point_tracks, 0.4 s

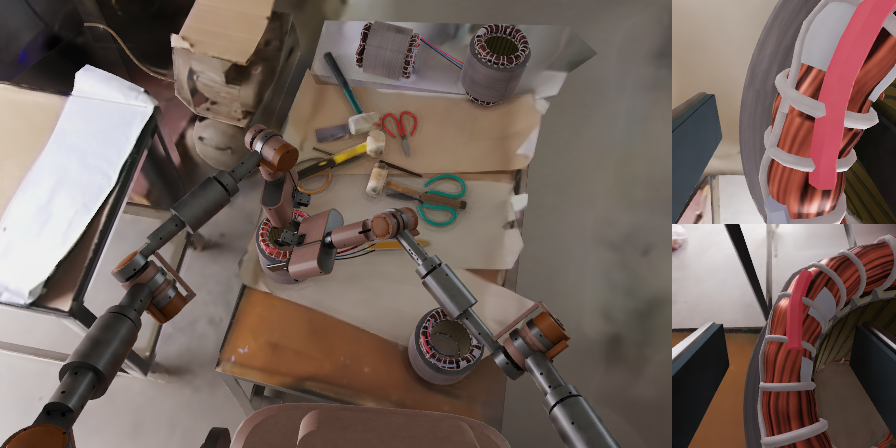R -129 68 1290, -75 22 63, 21 -82 53, 56. L -99 -18 1357, 17 50 85, -11 87 -48, 56. Camera 1329, 2 -45 -89
0: (317.2, 244.2, 1.215)
1: (272.6, 270.0, 1.270)
2: (281.7, 240.3, 1.311)
10: (280.0, 187.6, 1.255)
11: (290.6, 230.7, 1.339)
12: (295.4, 202.2, 1.375)

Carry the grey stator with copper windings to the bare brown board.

0: (317.2, 244.0, 1.215)
1: (272.7, 269.7, 1.270)
2: (281.6, 240.2, 1.310)
10: (280.2, 187.8, 1.254)
11: (290.9, 230.8, 1.338)
12: (296.1, 202.6, 1.374)
